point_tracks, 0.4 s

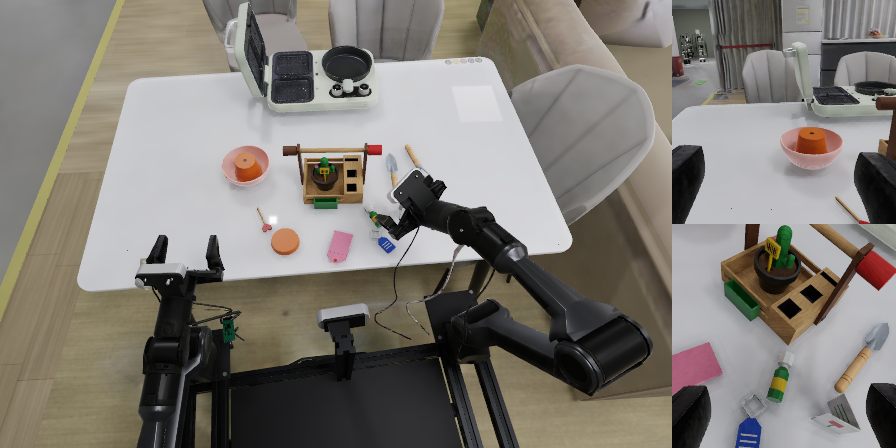R 133 -45 834, -45 -21 87, 68 -71 18, 83. L -301 37 773, -2 -87 50, 100 1 6, 83. Camera 885, -1 -50 -87
0: (433.3, 214.2, 0.730)
1: (381.0, 220.3, 0.825)
2: (411.7, 187.5, 0.844)
10: (177.4, 299.2, 0.713)
11: (214.1, 242.4, 0.776)
12: (162.3, 242.2, 0.770)

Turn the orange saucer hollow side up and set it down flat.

0: (407.0, 199.0, 0.746)
1: (358.9, 219.3, 0.834)
2: (380.3, 181.7, 0.862)
